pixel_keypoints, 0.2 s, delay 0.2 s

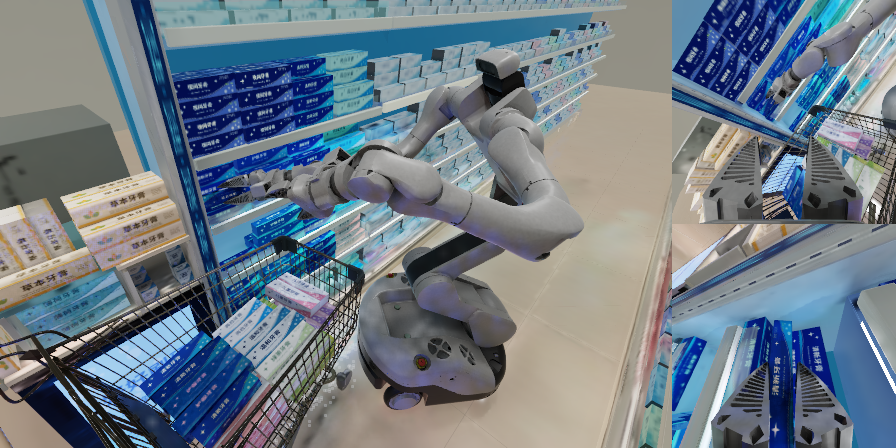R -384 -105 1130, -95 17 27, -25 -91 -33, 47. L -123 -46 795, -56 12 82, 74 50 44, 88. Base. Camera 1527, 0 -83 -56

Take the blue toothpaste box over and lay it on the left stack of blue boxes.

R422447491396472493388441490 L474458500468490502430453498 B500500500
